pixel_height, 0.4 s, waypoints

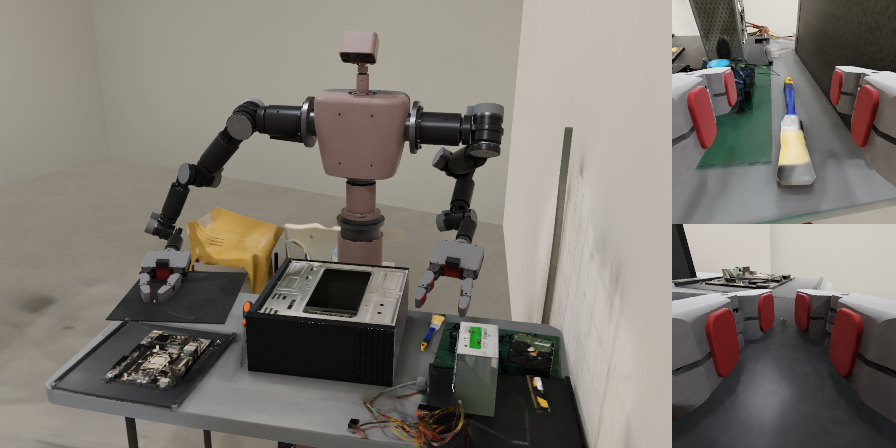R -548 889 1794, 4 9 -99, -100 0 -4, 27. L 288 840 1639, -35 31 -88, -93 0 37, 106. Camera 912, 0 34 94, 100 0 0

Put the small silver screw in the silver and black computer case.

R154295031501500500503 L440306072500500499499
